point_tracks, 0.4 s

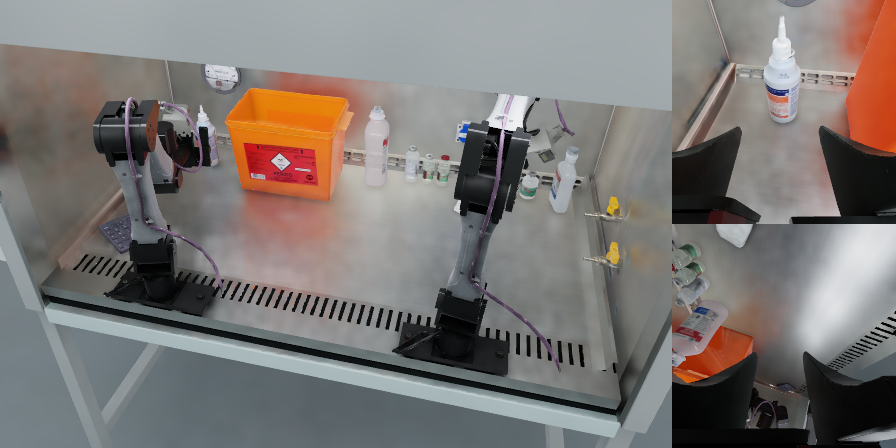R 291 -119 1202, -5 59 81, 0 81 -59, 50. L -374 -199 1480, 9 -55 83, 100 5 -7, 86. Camera 907, 0 -77 -64
0: (489.5, 126.0, 1.105)
1: (471.8, 155.0, 1.223)
2: (476.4, 180.1, 1.182)
10: (176.7, 169.0, 1.380)
11: (211.6, 148.1, 1.476)
12: (171.7, 146.3, 1.483)

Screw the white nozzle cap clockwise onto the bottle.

0: (489.4, 126.0, 1.106)
1: (471.7, 155.0, 1.223)
2: (476.4, 180.0, 1.182)
10: (175.6, 168.5, 1.372)
11: (211.5, 147.1, 1.466)
12: (171.0, 144.8, 1.475)
